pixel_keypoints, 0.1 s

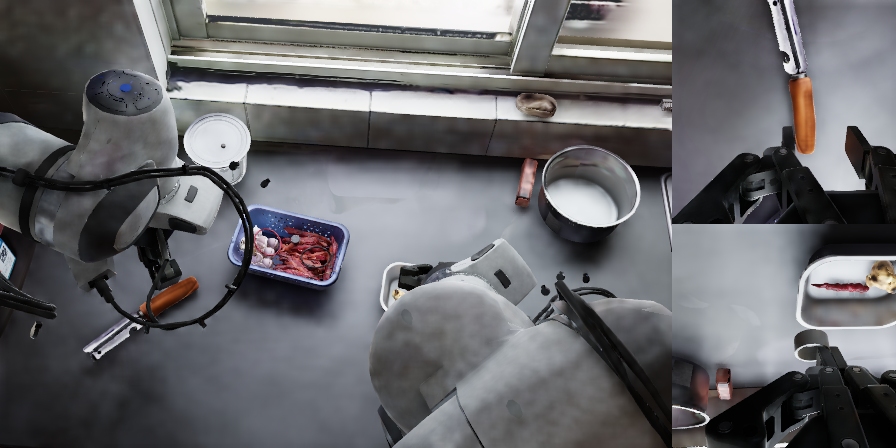R 147 65 977, 7 -15 99, -99 -13 5, 3. L -240 58 946, -13 53 83, -51 -76 40, 42. Camera 966, 0 -49 -87

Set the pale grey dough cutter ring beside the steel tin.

R650592503644579504632576504 L342467502346520501356564504
